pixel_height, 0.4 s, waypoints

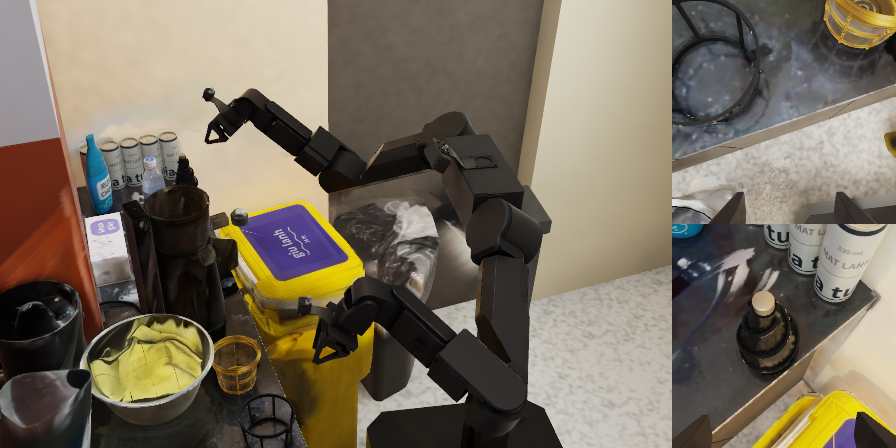R -348 1044 1973, -67 71 23, 31 -1 95, 62. L -36 1101 1153, -56 83 -2, -3 0 100, 38. Base. Camera 1262, 0 56 83, 100 0 0

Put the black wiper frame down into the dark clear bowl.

R213135218500500500499 L318352161500500500501 B519506502
